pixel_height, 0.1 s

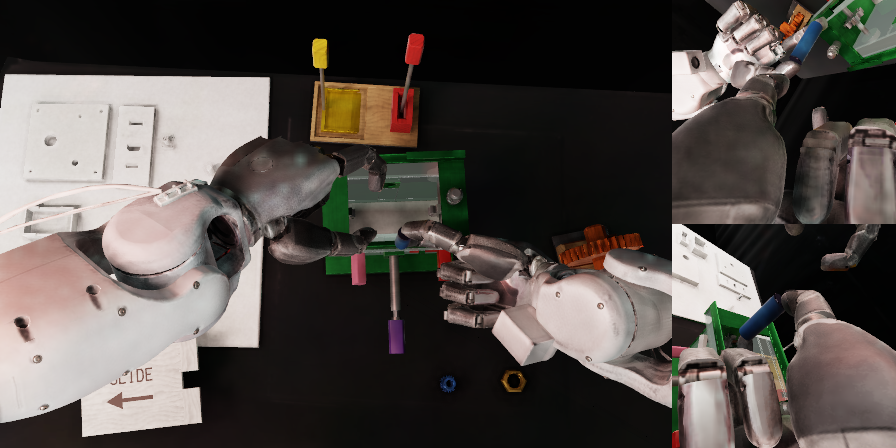R 77 743 162, -97 1 23, -1 -100 0, 47, tips -48 -70 200, -44 -125 200, -20 -78 101, 0 -78 92, 18 -85 81. L 30 679 179, 60 80 -8, 14 -1 99, 36, tips -50 76 196, -48 121 197, -20 76 99, 0 77 93, 18 84 83. Camera 965, 0 97 24, 100 0 0

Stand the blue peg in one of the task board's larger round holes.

R409241222500500500488t500501500i500500500 L383224266500500500499t500499500
